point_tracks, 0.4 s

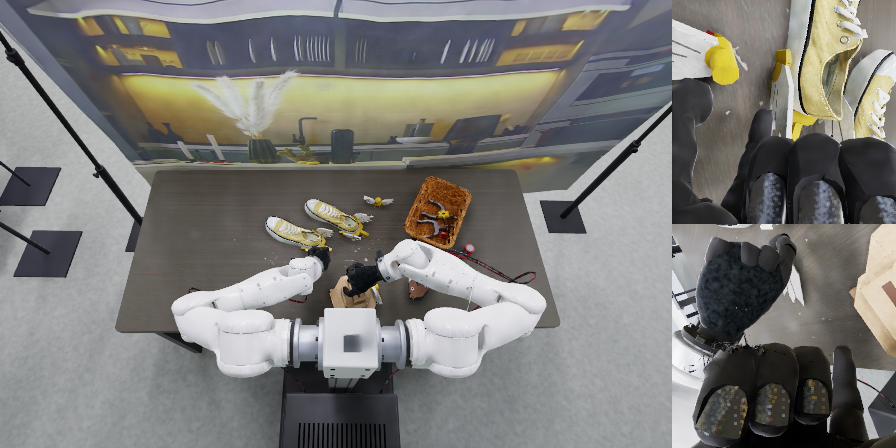R 65 193 1263, -8 27 96, 95 -26 15, 59, tips -21 -119 208, -12 -190 202, 2 -128 109, 15 -127 98, 24 -125 89. L -99 140 1368, -51 32 80, 57 -58 59, 36, tips -19 136 193, -10 177 189, -18 123 105, -6 123 92, 0 126 80. Camera 1347, 2 -47 -88
0: (359.9, 276.0, 1.148)
1: (344.0, 284.1, 1.257)
2: (366.0, 277.4, 1.269)
3: (-0.021, -0.119, 0.208)
4: (-0.012, -0.190, 0.202)
5: (0.002, -0.128, 0.109)
6: (0.015, -0.127, 0.098)
7: (0.024, -0.125, 0.089)
10: (324.7, 253.8, 1.272)
11: (313.6, 257.3, 1.385)
12: (304.4, 266.9, 1.352)
13: (-0.019, 0.136, 0.193)
14: (-0.010, 0.177, 0.189)
15: (-0.018, 0.123, 0.105)
16: (-0.006, 0.123, 0.092)
17: (0.000, 0.126, 0.080)

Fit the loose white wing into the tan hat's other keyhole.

0: (359.4, 276.6, 1.159)
1: (343.4, 284.6, 1.268)
2: (365.7, 277.8, 1.280)
3: (-0.021, -0.120, 0.208)
4: (-0.011, -0.190, 0.202)
10: (323.6, 254.4, 1.279)
11: (312.7, 257.9, 1.392)
12: (303.5, 267.5, 1.359)
13: (-0.019, 0.136, 0.194)
